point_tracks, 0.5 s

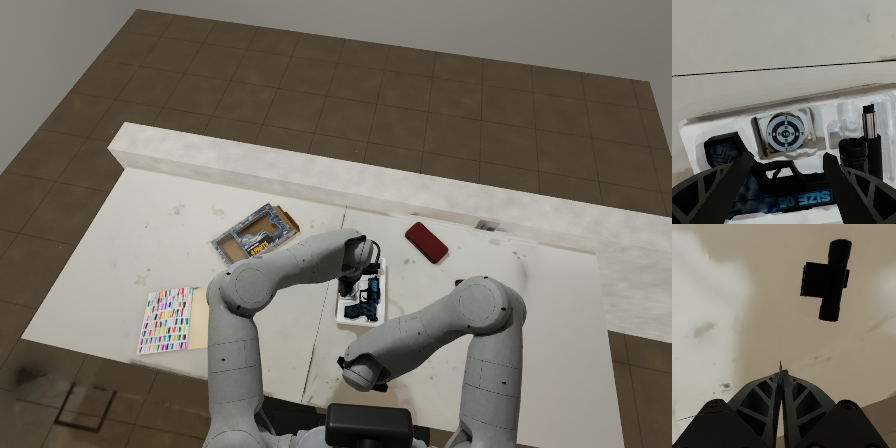R 72 449 1042, 2 50 86, 86 44 -27, 0. L 41 187 1131, 3 48 88, 28 -85 45, 60. Camera 1173, 1 -48 -88
0: (362.9, 372.2, 0.938)
1: (357.9, 376.2, 1.044)
2: (363.9, 380.0, 1.039)
10: (349.2, 269.3, 1.025)
11: (352.1, 271.8, 1.149)
12: (345.6, 295.0, 1.113)

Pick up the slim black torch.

0: (370.8, 367.3, 0.939)
1: (355.8, 366.0, 1.054)
2: (379.6, 382.4, 1.031)
10: (349.1, 269.4, 1.025)
11: (352.1, 271.7, 1.149)
12: (345.5, 295.2, 1.113)
